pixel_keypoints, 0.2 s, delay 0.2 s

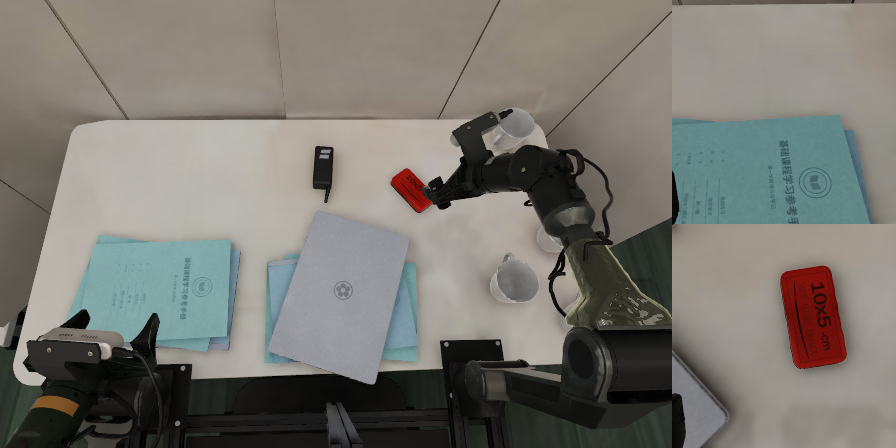R 213 -82 760, -29 -3 96, 85 -46 25, 89. L -319 143 590, 4 -58 82, 100 3 -2, 100. Camera 864, 5 -38 -92

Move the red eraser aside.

R622415655573451635609415632
